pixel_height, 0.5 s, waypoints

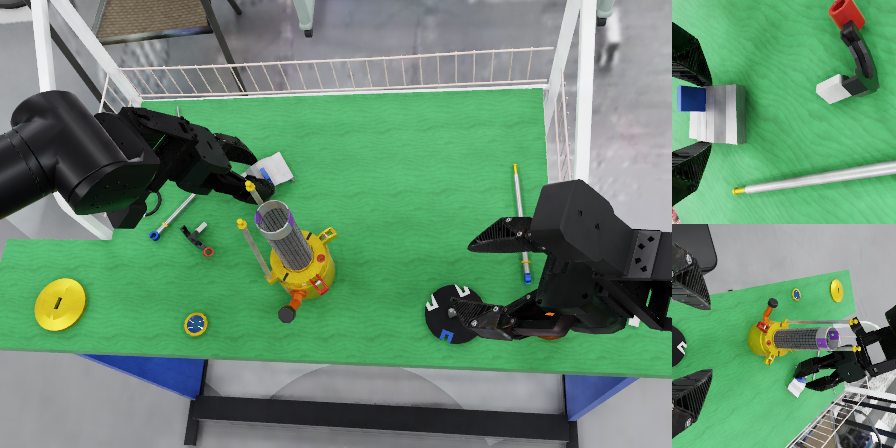R 26 650 215, -70 65 29, 38 0 93, 57. L -248 841 455, 43 87 25, -51 0 86, 52. Camera 874, -15 91 39, 99 16 0

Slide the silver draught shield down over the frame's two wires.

R464275224500500500501 L242184076501507499459
